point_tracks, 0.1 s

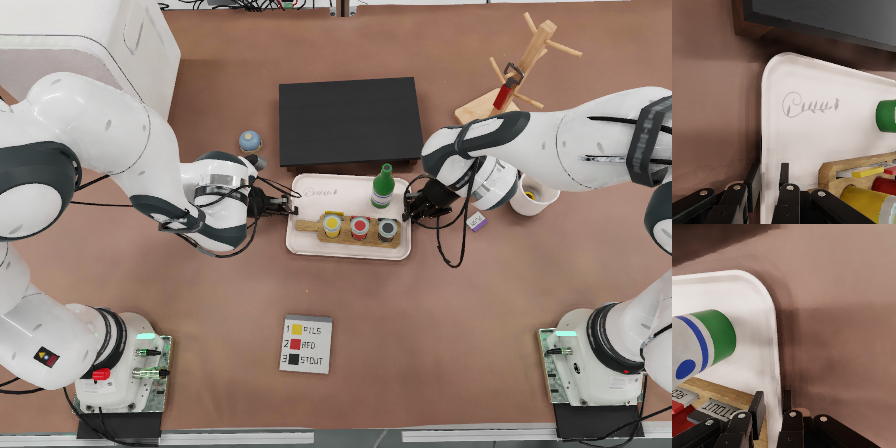R 185 -17 1086, -42 45 79, 91 20 36, 20. L -115 -32 1099, 63 14 77, 78 -18 -60, 20. Camera 1037, -2 -35 -94
0: (439.2, 192.7, 0.991)
1: (403.4, 215.4, 1.079)
2: (417.0, 218.7, 1.093)
10: (253.7, 202.6, 1.007)
11: (296.2, 209.7, 1.087)
12: (284.8, 212.8, 1.111)

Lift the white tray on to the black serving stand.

0: (439.3, 192.7, 0.991)
1: (406.9, 216.3, 1.082)
2: (413.7, 218.0, 1.090)
10: (253.6, 202.6, 1.007)
11: (293.2, 210.5, 1.093)
12: (287.5, 212.1, 1.105)
